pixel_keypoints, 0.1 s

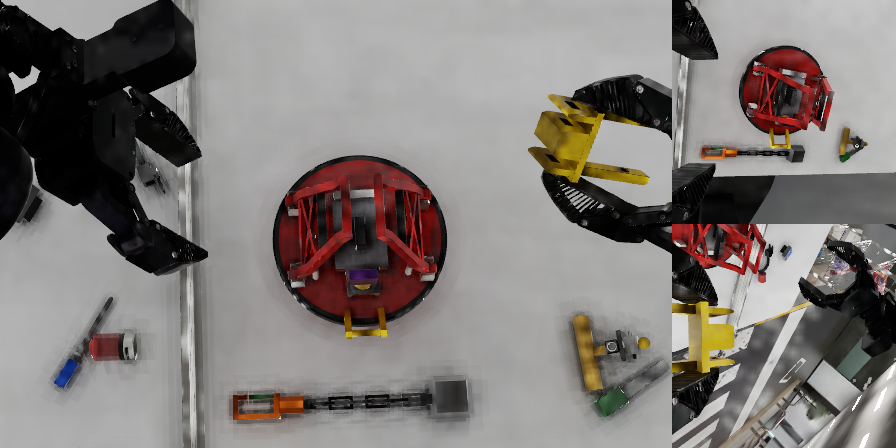R 182 -68 833, -83 -43 36, 27 -87 -42, 58. L -117 -12 891, 50 39 77, 12 85 -51, 91. Camera 1071, 0 -25 -97

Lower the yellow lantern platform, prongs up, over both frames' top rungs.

R857419458698389461704324475 L261379500362567499355391501
